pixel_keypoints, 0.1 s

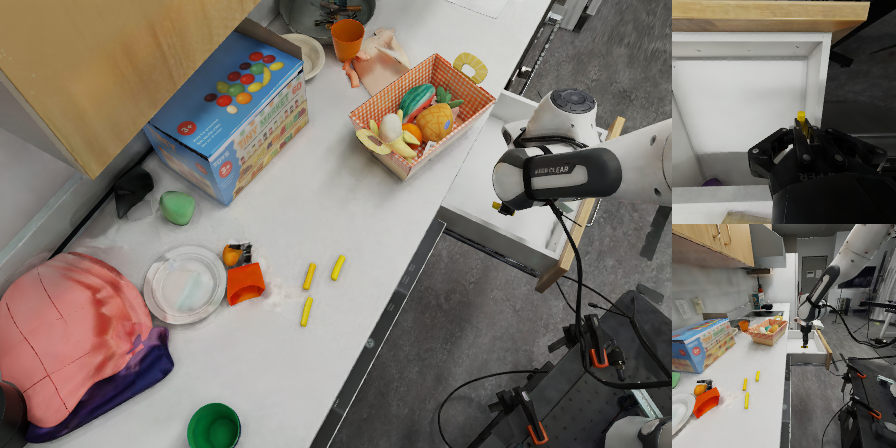R 372 -36 1075, 0 47 88, -50 77 -41, 12. Camera 906, 0 -45 -89

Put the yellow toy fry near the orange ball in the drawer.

R685436546669472540666482545
